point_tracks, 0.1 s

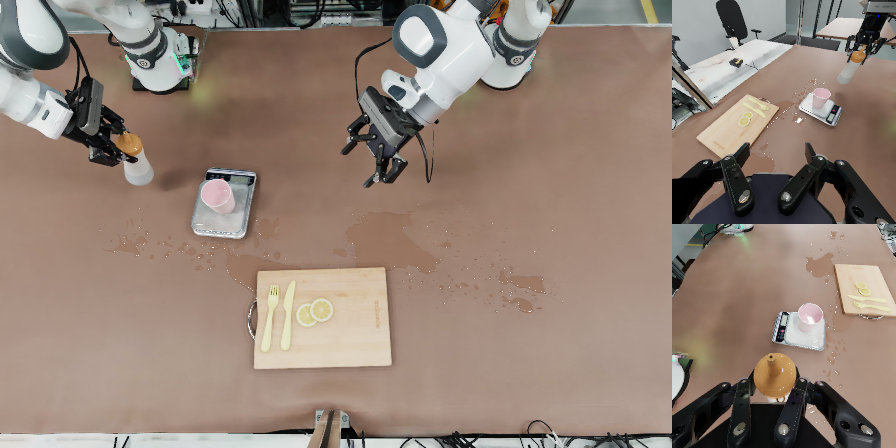R -483 -177 951, 48 26 84, 11 93 -35, 52. L 39 -117 867, -62 58 53, -51 -81 30, 85. Camera 1036, -2 -33 -94
0: (81.8, 126.4, 0.851)
1: (133.9, 136.9, 0.964)
2: (131.9, 162.9, 0.939)
10: (392.2, 130.9, 0.803)
11: (341.5, 151.7, 0.883)
12: (366.9, 189.0, 0.851)

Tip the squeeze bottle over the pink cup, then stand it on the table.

0: (123.5, 141.9, 0.834)
1: (153.6, 161.8, 0.953)
2: (154.1, 173.6, 0.943)
